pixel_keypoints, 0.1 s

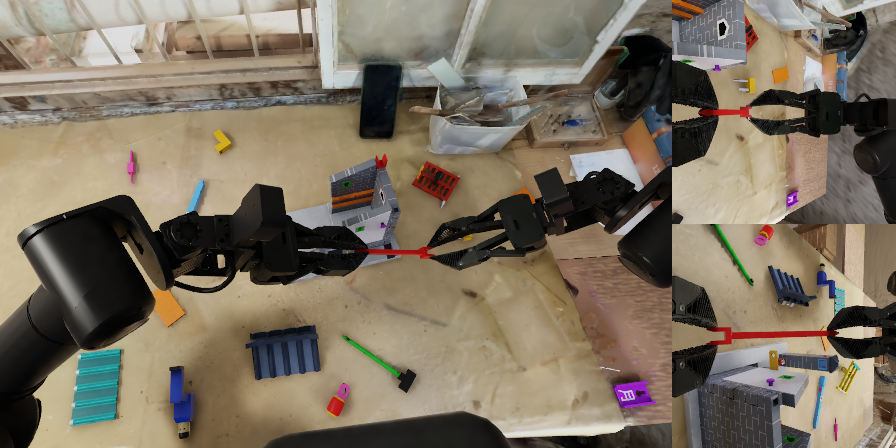R 167 47 635, -84 33 42, -15 -91 40, 16. L 36 41 561, 86 5 51, 17 91 -38, 6. Camera 718, 0 -40 -91

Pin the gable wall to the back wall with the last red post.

R671507500600550504596532496 L450539500526550502522531498
